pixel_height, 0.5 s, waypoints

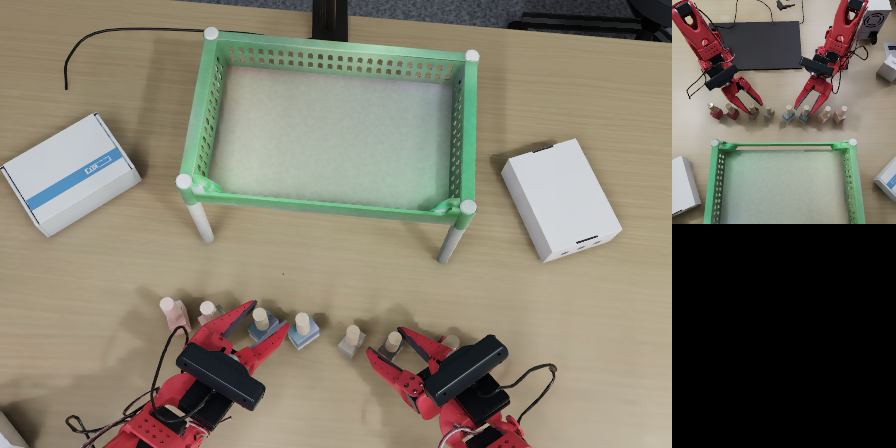R 79 772 160, -47 46 75, 83 -4 55, 36. L -68 759 185, 49 35 80, -84 -7 54, 37. Camera 831, 2 93 36, 100 -2 0

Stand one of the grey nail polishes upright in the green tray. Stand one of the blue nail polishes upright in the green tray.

R391345056500498500464 L265320070499501501463
